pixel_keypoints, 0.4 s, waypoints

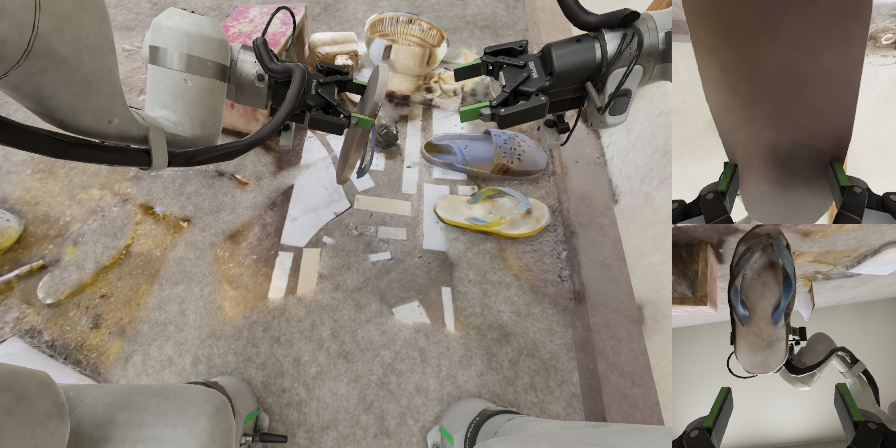R 179 -194 490, -93 10 36, -11 85 -52, 90. L 58 -201 562, 97 17 19, 5 -87 50, 76. Camera 700, -4 -44 -90

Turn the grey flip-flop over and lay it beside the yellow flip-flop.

R684258528595225465600301467 L454292471530277394529312427
